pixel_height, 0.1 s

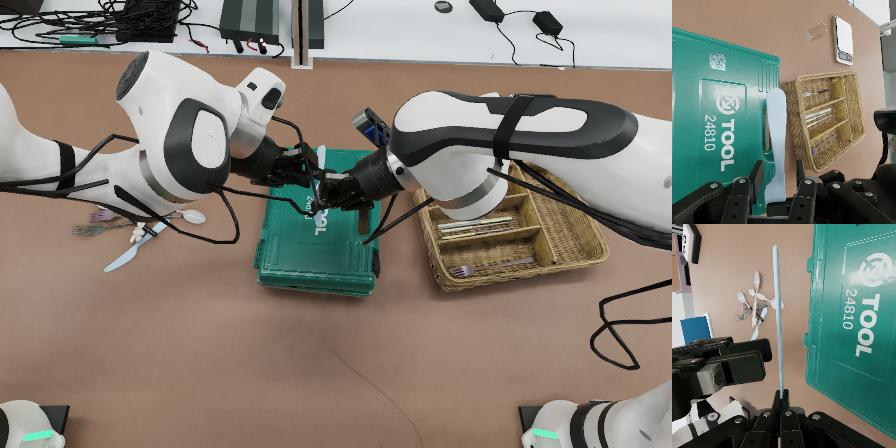R 7 663 373, -71 70 -4, 70 71 4, 3. L -5 644 419, 71 69 15, 71 -71 -6, 35. Camera 903, 5 89 45, 100 -6 0

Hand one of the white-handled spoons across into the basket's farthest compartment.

R328205240500500500497 L288173283500501504499
